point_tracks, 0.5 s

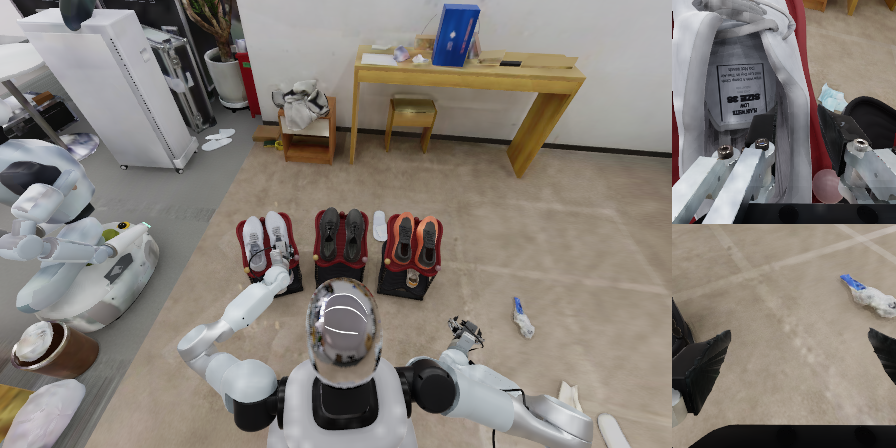R 587 435 1254, 55 -23 80, 78 46 -41, 93. L -242 106 1409, -2 -37 93, 99 -11 -2, 29. Camera 1557, 0 -64 -77
0: (463.4, 337.1, 1.158)
1: (456.4, 314.6, 1.277)
2: (481.4, 330.2, 1.231)
10: (283.7, 257.0, 1.298)
11: (292.2, 244.8, 1.409)
12: (282.5, 245.9, 1.410)

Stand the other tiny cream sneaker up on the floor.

0: (439.4, 342.6, 1.219)
1: (426.2, 323.3, 1.344)
2: (451.3, 330.5, 1.315)
10: (280.4, 268.3, 1.217)
11: (289.5, 254.2, 1.327)
12: (279.0, 255.5, 1.328)
